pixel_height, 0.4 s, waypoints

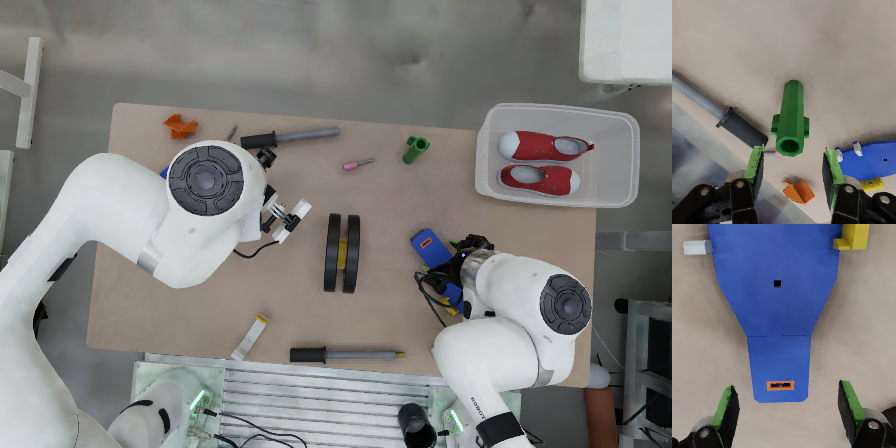R 229 746 -36, -13 98 12, -74 -2 -67, 77. L -169 657 115, -15 98 15, -65 1 -76, 47. Camera 819, 0 100 5, 100 0 0

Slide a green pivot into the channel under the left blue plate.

R442256069494506492499 L248178157502506505499
